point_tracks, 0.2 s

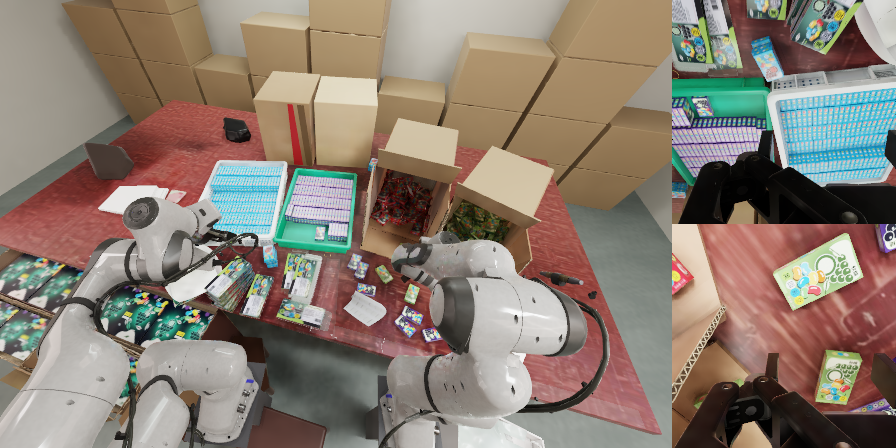R 314 216 1085, -10 49 87, -83 44 -35, 75. L -379 46 838, 0 20 98, -99 -12 3, 88. Camera 1078, 2 -64 -77
0: (422.0, 265.4, 0.981)
1: (419.0, 269.8, 1.101)
2: (402.5, 281.3, 1.069)
10: (200.0, 232.1, 0.721)
11: (202.8, 236.3, 0.840)
12: (235.6, 240.2, 0.837)

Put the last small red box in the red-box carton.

0: (431.9, 268.5, 0.967)
1: (428.5, 272.2, 1.087)
2: (413.3, 285.4, 1.054)
